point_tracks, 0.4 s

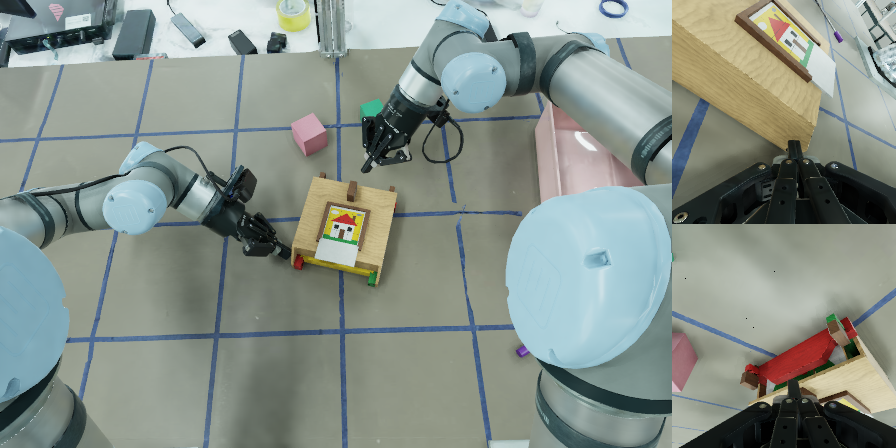R 64 -113 827, -43 65 63, 59 73 -35, 0. L -101 56 822, 77 53 36, 6 50 -86, 0. Camera 801, -4 -41 -91
0: (399.9, 118.6, 0.752)
1: (364.9, 163.9, 0.831)
2: (371.1, 170.8, 0.823)
10: (232.8, 220.0, 0.779)
11: (284.7, 255.2, 0.813)
12: (285.3, 249.4, 0.830)

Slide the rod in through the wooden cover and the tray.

0: (424.7, 106.2, 0.661)
1: (376.7, 151.7, 0.746)
2: (396.3, 172.9, 0.726)
10: (232.6, 219.4, 0.779)
11: (284.5, 254.5, 0.813)
12: (285.1, 248.8, 0.830)
